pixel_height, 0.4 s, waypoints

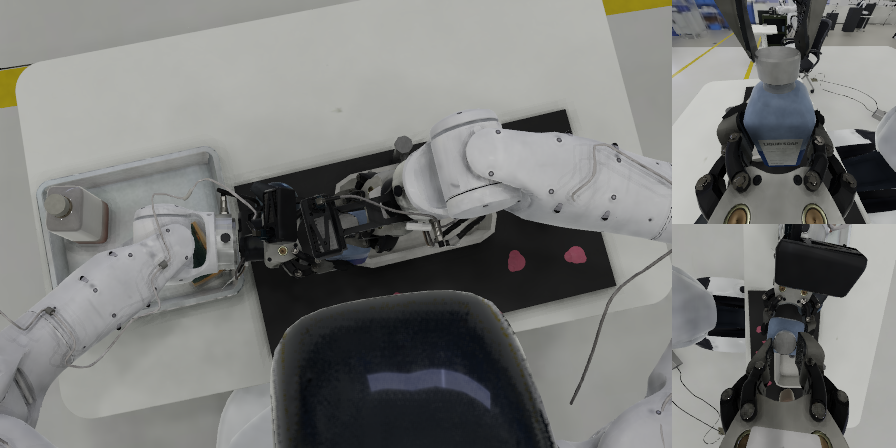R 14 1050 159, -54 83 -14, -26 0 97, 32. L 13 1132 158, 99 10 8, 8 -1 -100, 72. Camera 1348, 0 99 15, 100 0 0

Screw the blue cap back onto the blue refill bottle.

R348226293499500497468 L346235216500500500460
